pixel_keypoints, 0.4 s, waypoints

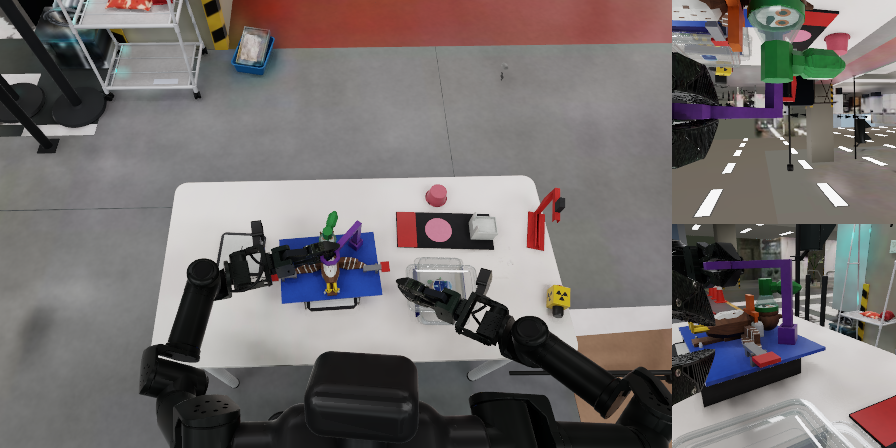R 168 162 1190, -80 -30 53, 29 58 76, 23. L 1 64 1168, 97 -23 12, 0 -45 -89, 12. Camera 1280, 1 -45 -89

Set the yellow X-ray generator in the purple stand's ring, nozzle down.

R604618500562584497564598502 L457555505500537510500541500
